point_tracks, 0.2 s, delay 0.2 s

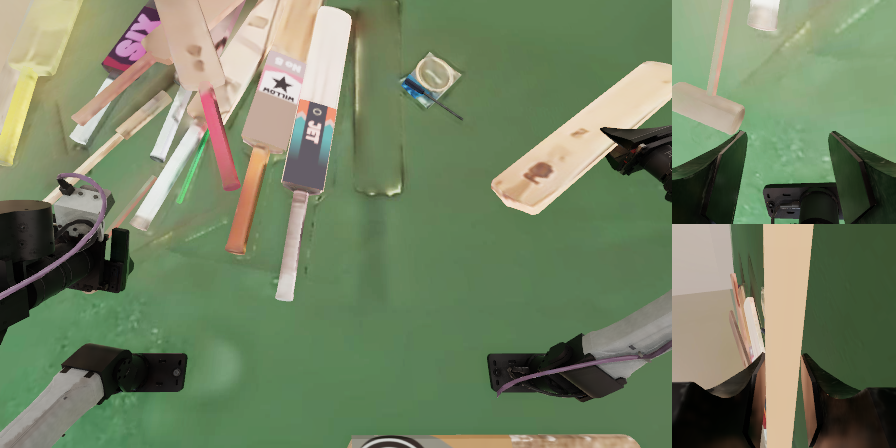R 603 -196 748, -28 -75 60, 18 57 80, 27. L -396 63 582, -6 -25 97, 97 22 12, 67. Camera 731, 0 -33 -95
0: (651.6, 171.6, 0.676)
1: (611.4, 127.7, 0.729)
2: (601.5, 144.1, 0.766)
10: (56.2, 291.2, 0.466)
11: (133.9, 265.6, 0.587)
12: (81.4, 255.0, 0.576)

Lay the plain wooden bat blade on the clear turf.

0: (632.0, 184.7, 0.731)
1: (592.9, 147.1, 0.793)
2: (589.4, 153.2, 0.809)
10: (22.2, 277.2, 0.482)
11: (101.7, 253.2, 0.604)
12: (53.6, 270.8, 0.598)
